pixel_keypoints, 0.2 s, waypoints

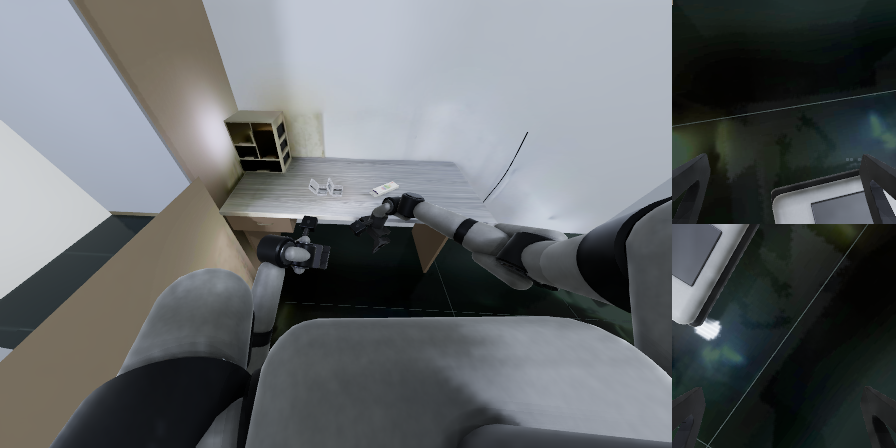R 116 71 722, -27 78 56, -54 -61 59, 89. L -81 100 620, 13 18 98, 98 15 -16, 89. Base. Camera 637, -1 -70 -72

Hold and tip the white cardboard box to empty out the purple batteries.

R542490500538540505523515496 L464544501492549499459541502 B501500500
